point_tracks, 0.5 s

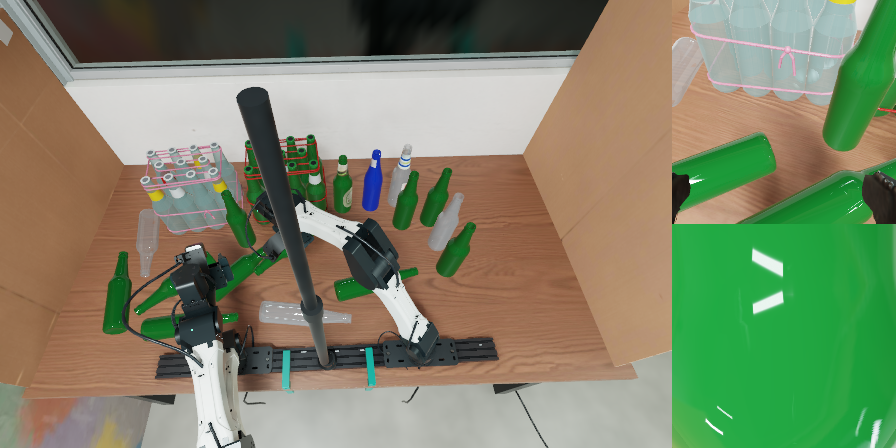R -128 45 1047, -4 29 96, -72 -67 17, 66. L -352 103 888, -31 -47 82, 94 -29 19, 90. Camera 1008, -1 -55 -84
0: (291.7, 227.8, 0.932)
1: (304.7, 247.9, 1.039)
2: (285.3, 229.4, 1.054)
10: (202.4, 291.8, 0.789)
11: (224.1, 256.5, 0.899)
12: (181.8, 269.3, 0.878)

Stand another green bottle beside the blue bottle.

0: (306.6, 224.5, 0.928)
1: (307.8, 237.5, 1.043)
2: (301.0, 225.0, 1.047)
10: (202.4, 291.8, 0.789)
11: (224.3, 256.5, 0.899)
12: (181.7, 269.4, 0.878)
